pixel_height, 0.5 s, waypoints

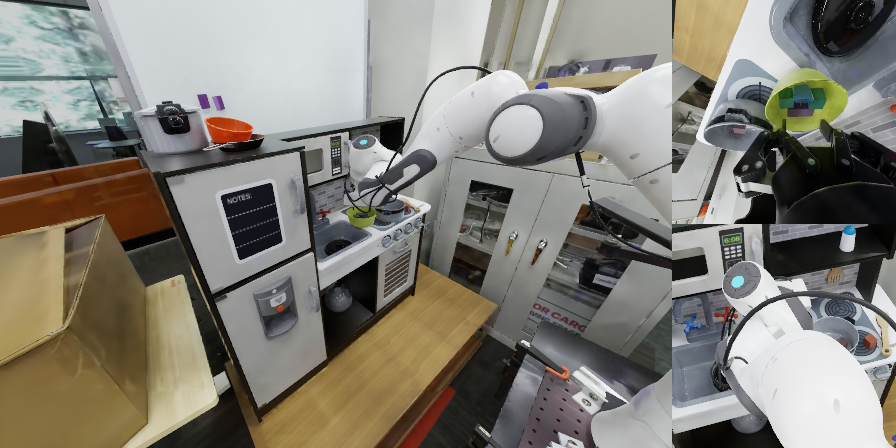R 84 423 901, 3 86 51, -98 -6 16, 62. Camera 479, -3 48 88, 100 5 0

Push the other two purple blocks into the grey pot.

R362214030499498498499
